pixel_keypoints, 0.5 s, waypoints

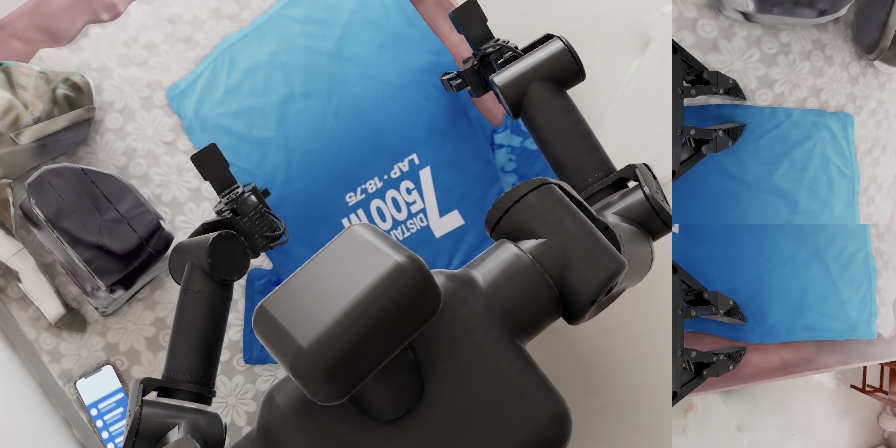R 226 -281 1549, -20 -17 96, 83 -55 8, 37. L -182 -44 1511, -21 -16 96, 83 -55 8, 36. Camera 1505, 0 -16 -99

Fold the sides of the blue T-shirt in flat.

R645273499616278500626270498 L407478499405459498396468500
